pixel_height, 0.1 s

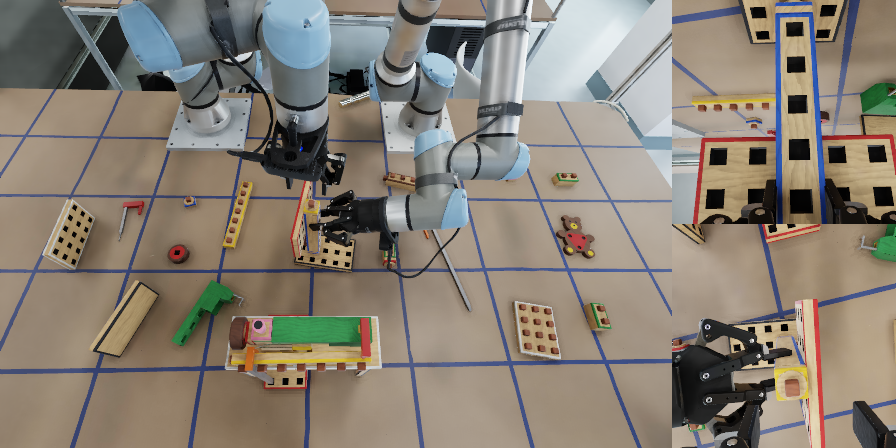R -35 504 373, 0 100 0, -98 0 18, 66. L -18 632 372, -89 43 15, -16 1 -99, 32. Camera 809, 4 87 50, 100 -4 0

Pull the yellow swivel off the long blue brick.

R309187301500498500501 L317220177500500500468
